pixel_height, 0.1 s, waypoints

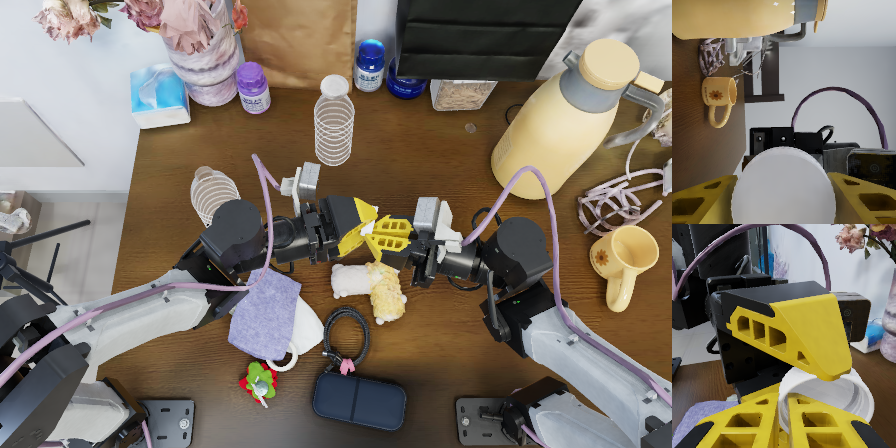R 64 625 235, -97 1 25, 25 2 97, 4. L 55 625 256, 96 1 27, 1 -100 2, 42. Camera 852, 2 93 37, 100 -2 0

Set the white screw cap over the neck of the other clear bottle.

R374236226500500499498 L367222226499499501496
